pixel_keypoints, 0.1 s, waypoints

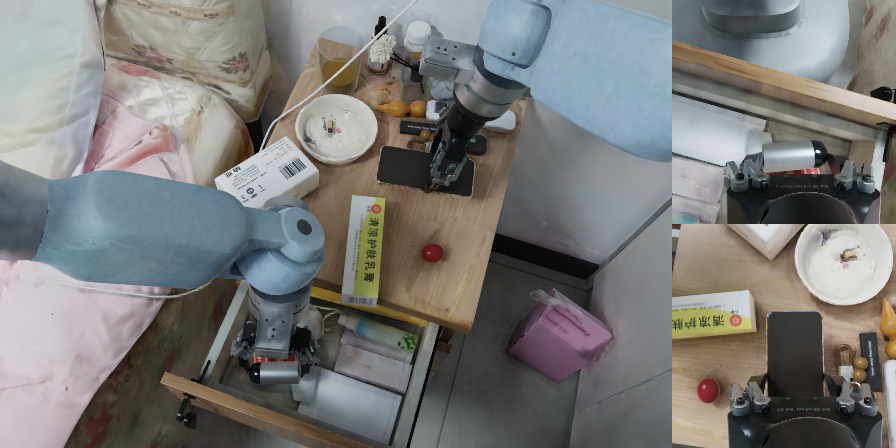R 141 -80 872, -19 41 89, 19 -87 45, 69. L -90 219 864, -10 65 75, -99 -10 -4, 76. Camera 791, 2 -46 -89

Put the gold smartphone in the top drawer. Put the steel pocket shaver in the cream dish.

R622356469590447482593406463 L439646476420699486458705484
